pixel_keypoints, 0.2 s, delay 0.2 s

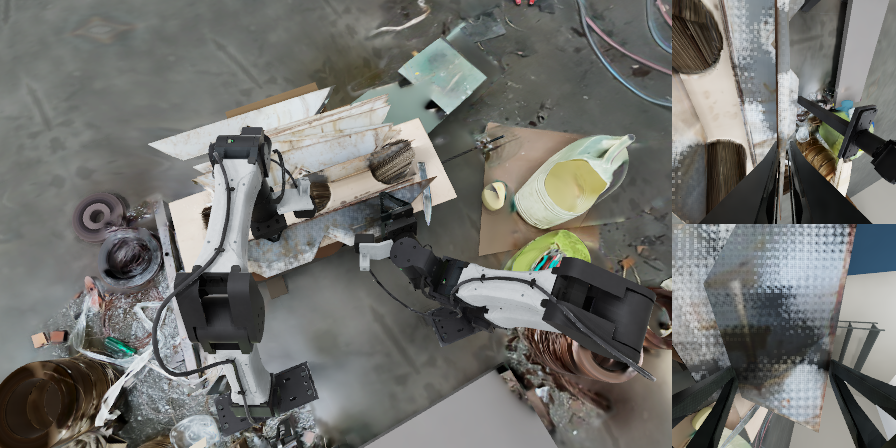R 109 -27 855, -34 -71 61, -13 -61 -78, 95. L -130 22 803, 11 54 83, 36 76 -54, 12. Camera 892, 0 -26 -96

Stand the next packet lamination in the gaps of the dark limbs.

R573543500549500489548462512 L423465502440520506437509497
